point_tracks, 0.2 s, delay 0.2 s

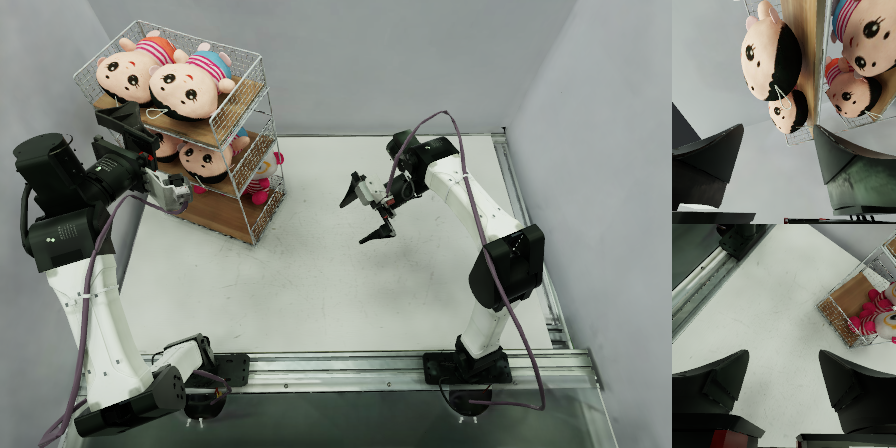R 40 -6 844, -84 50 22, -46 -86 20, 86. L -337 -160 651, 33 -67 66, -24 62 75, 86. Camera 968, 0 -51 -86
0: (401.4, 193.4, 0.818)
1: (365.6, 242.2, 0.834)
2: (343.0, 201.1, 0.855)
10: (85.3, 171.6, 0.572)
11: (143.4, 154.1, 0.691)
12: (134.3, 104.5, 0.612)

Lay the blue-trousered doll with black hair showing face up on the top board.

0: (401.5, 193.5, 0.818)
1: (365.6, 242.3, 0.834)
2: (343.0, 201.0, 0.855)
10: (82.2, 179.4, 0.569)
11: (141.8, 162.7, 0.689)
12: (133.3, 113.0, 0.611)
